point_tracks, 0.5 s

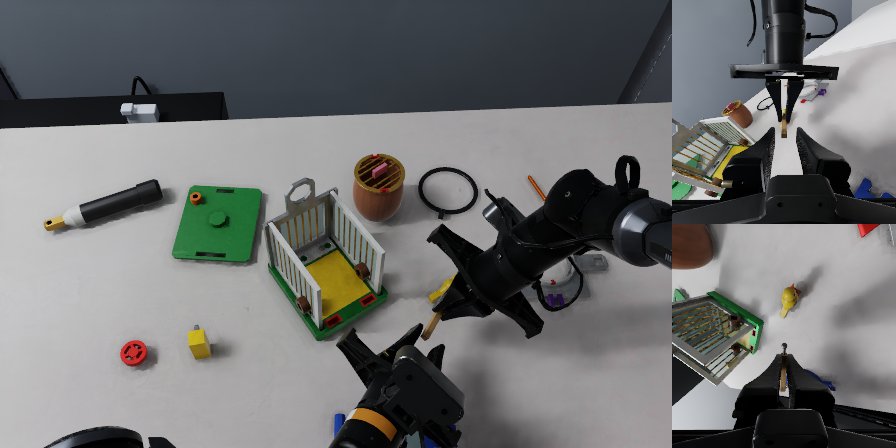R 137 100 718, -51 50 70, 72 70 2, 7. L 102 141 675, 48 -52 71, 71 70 2, 27. Camera 719, 0 -59 -81
0: (517.7, 260.5, 0.634)
1: (439.2, 297.9, 0.718)
2: (454.9, 313.2, 0.718)
10: (379.5, 424.6, 0.590)
11: (438.5, 360.0, 0.675)
12: (409.6, 331.7, 0.674)

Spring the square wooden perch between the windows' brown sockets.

0: (517.7, 260.3, 0.634)
1: (441.2, 299.7, 0.718)
2: (452.9, 311.0, 0.718)
10: (385.5, 410.3, 0.606)
11: (441.4, 349.8, 0.693)
12: (413.8, 322.5, 0.692)
